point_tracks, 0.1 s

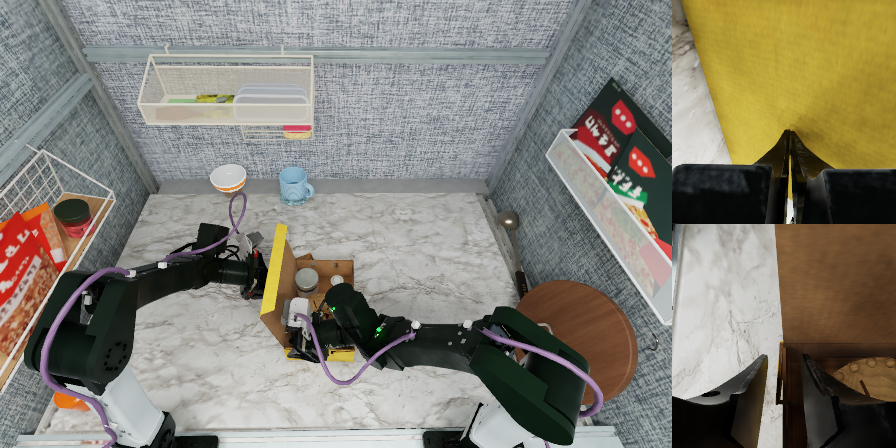R -97 269 718, -91 25 33, 3 -76 65, 28. L -130 161 784, 86 19 46, 48 -57 -66, 0. Camera 806, 1 -65 -76
0: (342.0, 339.4, 0.679)
1: (290.5, 358.0, 0.703)
2: (293.1, 336.2, 0.734)
10: (230.6, 286.3, 0.728)
11: (283.1, 289.6, 0.778)
12: (280.0, 293.2, 0.791)

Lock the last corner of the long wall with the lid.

0: (346.6, 337.7, 0.666)
1: (294.2, 356.9, 0.690)
2: (296.7, 334.4, 0.722)
10: (230.7, 286.2, 0.729)
11: (283.1, 289.5, 0.778)
12: (280.0, 293.2, 0.791)
